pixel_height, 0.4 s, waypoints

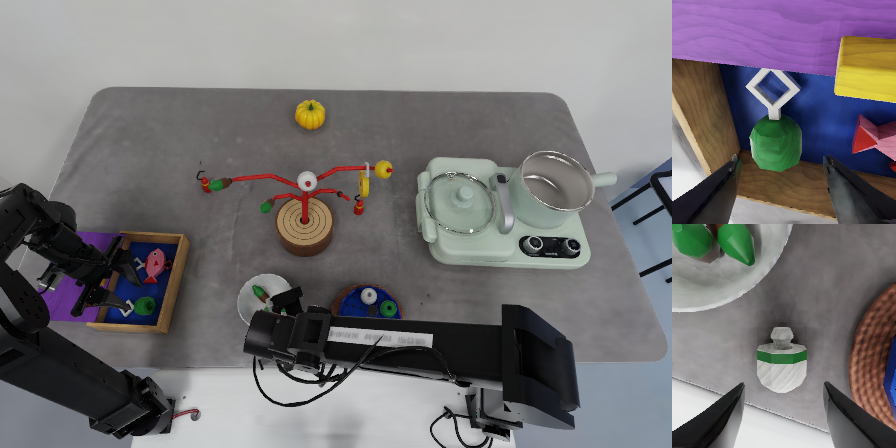R -25 713 118, -6 98 20, 93 -1 37, 46. L -377 712 207, 39 89 -25, 5 24 97, 46. Camera 770, 4 89 46, 100 -4 0

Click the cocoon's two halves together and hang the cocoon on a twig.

R306342022501500500501 L142304029498501512501
